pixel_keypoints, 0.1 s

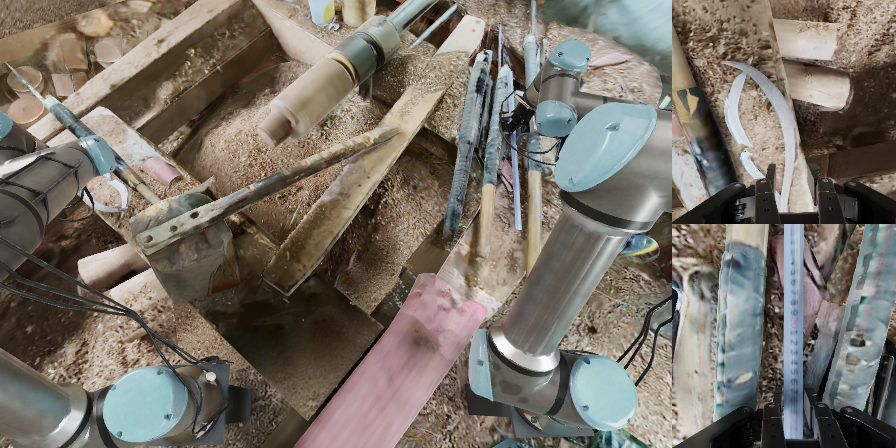R 497 -250 1132, 2 33 94, -99 -9 5, 26. L -679 -111 1026, -14 22 97, -79 56 -24, 35. Camera 968, -2 -42 -91

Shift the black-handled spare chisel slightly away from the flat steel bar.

R695331502685371502666368502 L209409500226443501244427499
